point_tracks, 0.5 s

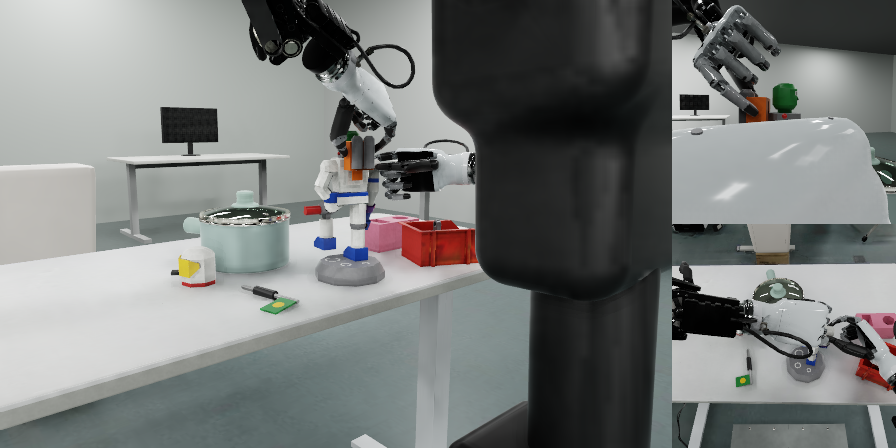R 62 -99 905, -84 -25 -49, -46 -17 87, 25, tips -67 134 179, -67 174 195, -65 125 142, -84 131 131, -103 137 119. L 37 -117 851, -9 83 56, 91 -16 38, 44, tips 38 107 195, 41 182 210, 46 124 155, 66 127 146, 87 134 139. Camera 254, 0 -98 -18
0: (425.1, 186.6, 0.964)
1: (379.3, 167.5, 0.886)
2: (365.6, 165.6, 0.925)
3: (-0.067, 0.134, 0.179)
4: (-0.067, 0.174, 0.195)
5: (-0.065, 0.125, 0.142)
6: (-0.084, 0.131, 0.131)
7: (-0.103, 0.137, 0.119)
10: (368.2, 78.9, 0.785)
11: (376.6, 149.6, 0.863)
12: (341.3, 153.8, 0.840)
13: (0.038, 0.107, 0.195)
14: (0.041, 0.182, 0.210)
15: (0.046, 0.124, 0.155)
16: (0.066, 0.127, 0.146)
17: (0.087, 0.134, 0.139)

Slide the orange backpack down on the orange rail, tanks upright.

0: (425.0, 186.6, 0.963)
1: (375.4, 167.0, 0.896)
2: (369.3, 166.2, 0.913)
3: (-0.067, 0.133, 0.179)
10: (368.2, 85.7, 0.786)
11: (364.7, 157.3, 0.856)
12: (353.6, 158.6, 0.849)
15: (0.045, 0.124, 0.155)
